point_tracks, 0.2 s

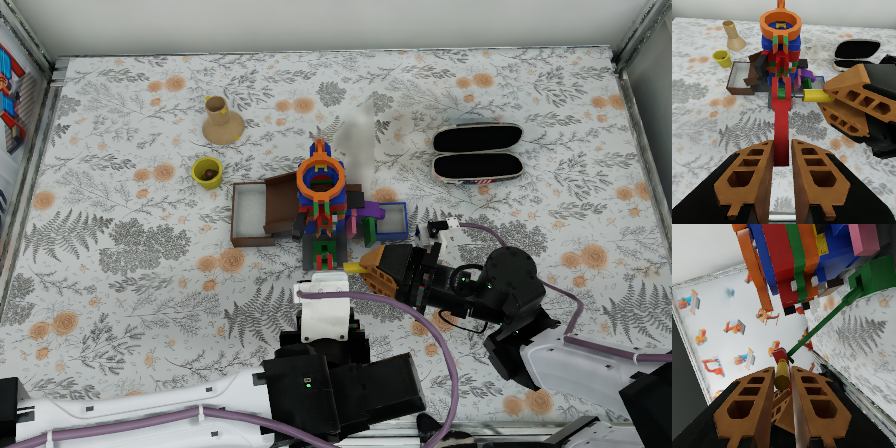R 43 58 716, -95 -24 20, 0 64 77, 14. L -13 117 688, 0 -40 92, 100 -5 -2, 13. Camera 845, -1 -42 -91
0: (456.3, 291.2, 0.692)
1: (368.5, 259.8, 0.703)
2: (367.3, 274.4, 0.729)
10: (324.8, 375.6, 0.578)
11: (339.2, 313.6, 0.688)
12: (313.5, 314.7, 0.688)

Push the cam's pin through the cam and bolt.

0: (452.7, 292.3, 0.691)
1: (364.5, 264.2, 0.707)
2: (363.9, 272.7, 0.723)
10: (328.3, 375.7, 0.578)
11: (335.2, 313.5, 0.688)
12: (319.8, 314.2, 0.687)
